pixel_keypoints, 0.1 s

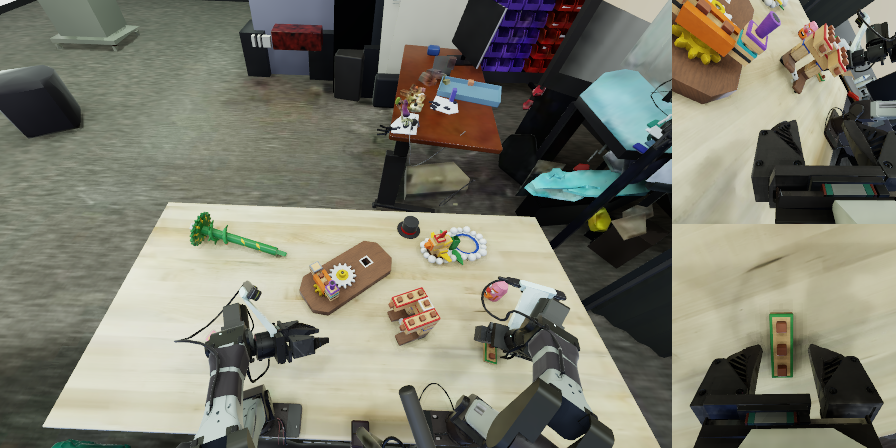R 458 347 809, 8 40 91, 95 25 -19, 61. L -47 277 714, 91 -6 41, 41 -3 -91, 57. Camera 865, 2 -63 -78

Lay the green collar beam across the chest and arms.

R675681511639674509671690507 L435678500488670495476654505
